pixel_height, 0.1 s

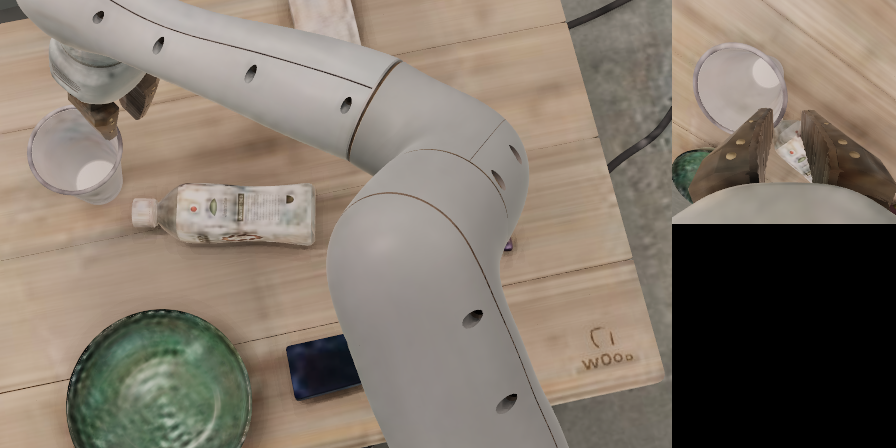R -234 1087 398, -12 99 -10, 69 16 70, 29. Camera 1242, 0 97 25, 100 0 0

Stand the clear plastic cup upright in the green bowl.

R113115154500501500499
